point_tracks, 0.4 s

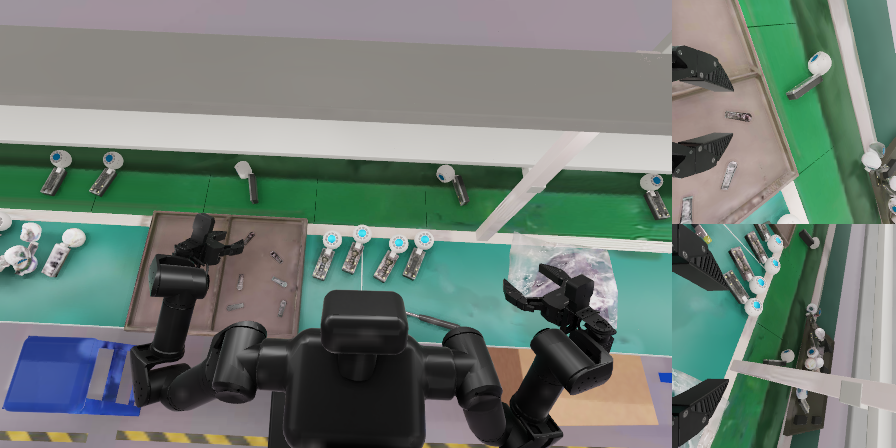R 488 128 1042, -32 -45 83, 93 -34 17, 108. L -331 50 1238, 23 -17 96, 90 40 -15, 57. Camera 1276, 1 -39 -92
0: (552.6, 298.9, 0.942)
1: (497.3, 280.1, 1.031)
2: (537.4, 263.0, 1.053)
10: (212.1, 248.2, 1.123)
11: (242.7, 244.6, 1.232)
12: (222.1, 234.8, 1.244)

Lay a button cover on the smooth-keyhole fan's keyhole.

10: (219.0, 237.6, 1.137)
11: (246.7, 242.2, 1.248)
12: (227.1, 231.5, 1.261)
